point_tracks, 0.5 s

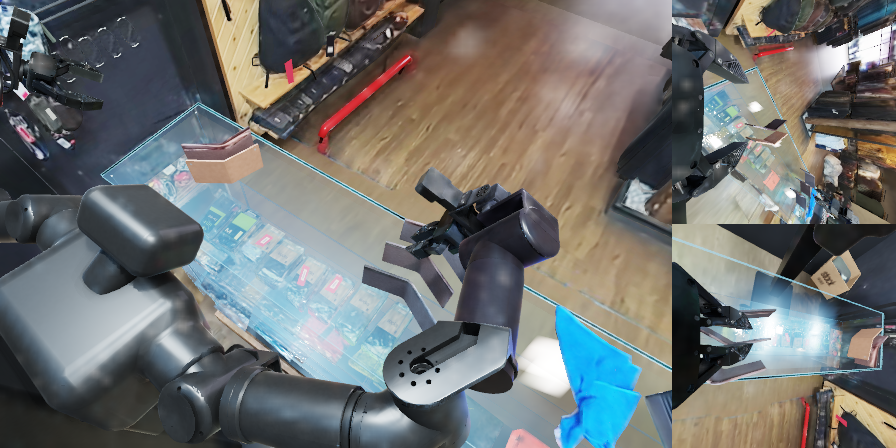R 176 46 846, -39 28 88, 50 -73 46, 26. L -570 -328 960, 76 12 63, 31 79 -52, 103. Camera 890, 0 -54 -84
0: (450.8, 230.5, 0.741)
1: (411.0, 252.7, 0.836)
2: (419.4, 237.1, 0.857)
10: (50.3, 76.0, 0.883)
11: (109.3, 109.1, 0.927)
12: (109.4, 79.1, 0.992)

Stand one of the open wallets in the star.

0: (447.4, 223.7, 0.765)
1: (411.4, 250.5, 0.856)
2: (417.2, 234.4, 0.879)
